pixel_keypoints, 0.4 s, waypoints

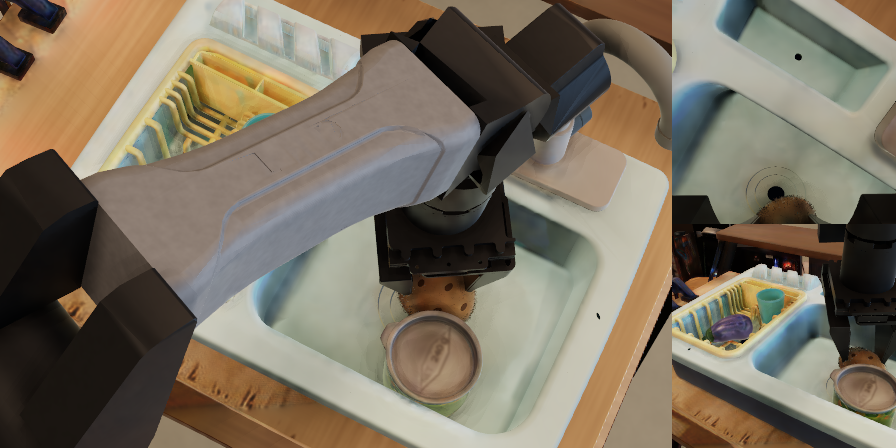R 70 45 770, -1 25 97, 100 -7 3, 35. Camera 791, 0 -39 -92

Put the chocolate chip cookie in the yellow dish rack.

R605493468560562474631556471
